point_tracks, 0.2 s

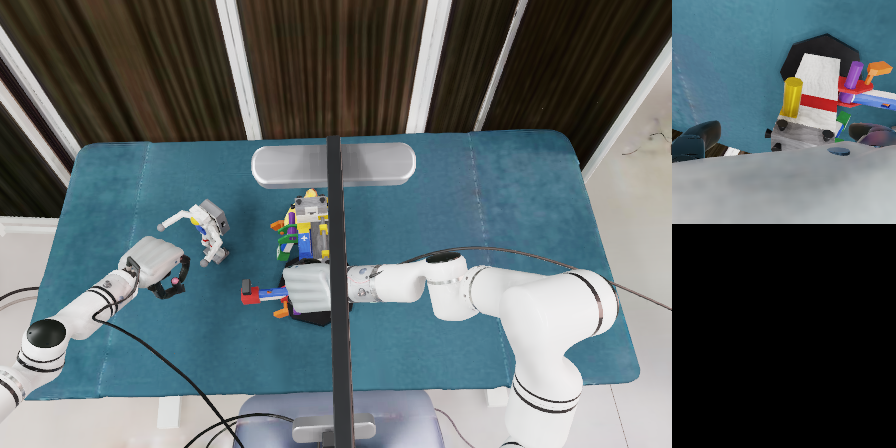R -21 112 1007, 21 13 97, -95 26 17, 100, tips -15 71 142, -23 157 148, -24 69 86, -40 74 74, -55 78 62. L -308 121 1062, 19 56 81, 39 -80 46, 15, tips -13 98 114, 3 115 148, 10 72 83, 28 75 80, 45 79 71. Camera 1238, -1 -49 -87
0: (307.5, 283.1, 0.890)
1: (355.6, 276.8, 0.996)
2: (294.2, 292.4, 1.017)
3: (-0.015, 0.071, 0.142)
4: (-0.023, 0.157, 0.148)
5: (-0.024, 0.069, 0.086)
6: (-0.040, 0.074, 0.074)
7: (-0.055, 0.078, 0.062)
10: (149.4, 254.3, 0.965)
11: (182.5, 278.4, 1.070)
12: (173.2, 293.6, 1.054)
13: (-0.013, 0.098, 0.114)
14: (0.003, 0.115, 0.148)
15: (0.010, 0.072, 0.083)
16: (0.028, 0.075, 0.080)
17: (0.045, 0.079, 0.071)

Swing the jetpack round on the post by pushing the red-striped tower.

0: (287.4, 287.5, 0.889)
1: (344.2, 280.6, 0.987)
2: (281.0, 294.5, 1.020)
10: (149.5, 254.4, 0.965)
11: (180.6, 281.7, 1.066)
12: (175.3, 290.4, 1.057)
13: (-0.013, 0.097, 0.115)
14: (0.003, 0.114, 0.148)
